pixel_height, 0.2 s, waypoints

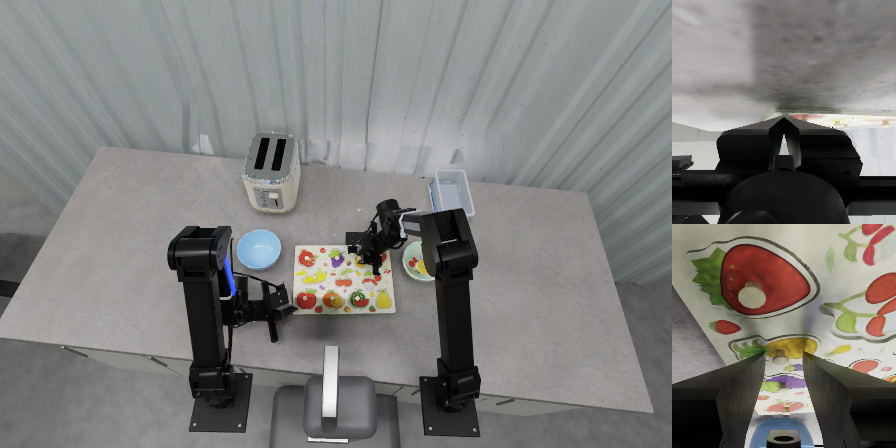R 99 1016 494, -48 88 -2, -3 -3 -100, 29. L -98 1020 332, 80 56 21, -25 -1 97, 0. Camera 1037, 2 86 52, 100 -2 0

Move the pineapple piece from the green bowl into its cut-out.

R362256030501500500501 L291311006498497507500
